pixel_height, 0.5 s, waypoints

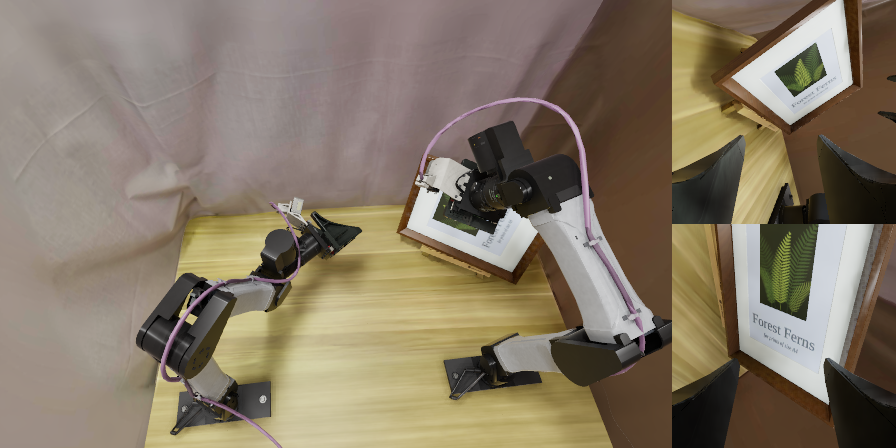R 279 617 403, -7 87 49, 37 -43 82, 63. L 18 747 417, 75 5 66, 25 -94 -22, 54. Camera 917, -2 86 51, 100 3 0

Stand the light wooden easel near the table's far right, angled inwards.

R483205305504505498501 L351233171499500500501
